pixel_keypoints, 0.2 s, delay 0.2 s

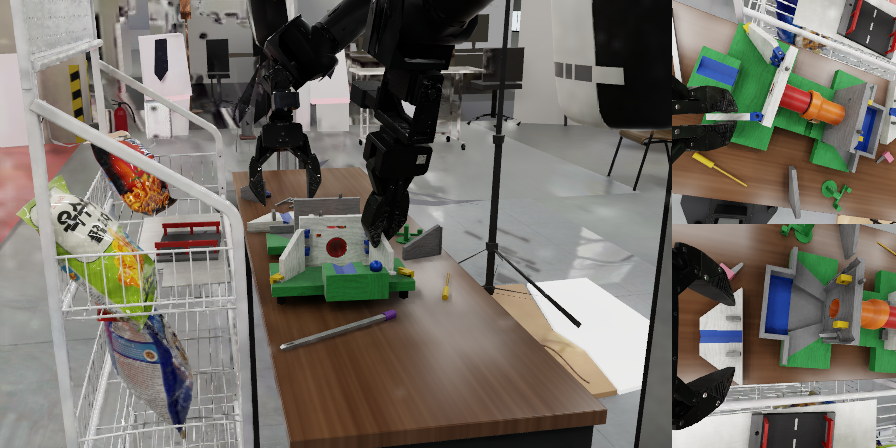R -96 -32 1422, 8 100 -5, -98 7 -21, 84. L 67 20 1096, -15 84 52, 90 -10 42, 9. Camera 438, 0 -96 -29

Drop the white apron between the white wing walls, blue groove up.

R447386500476473500427478501 L559420501549522500538525503
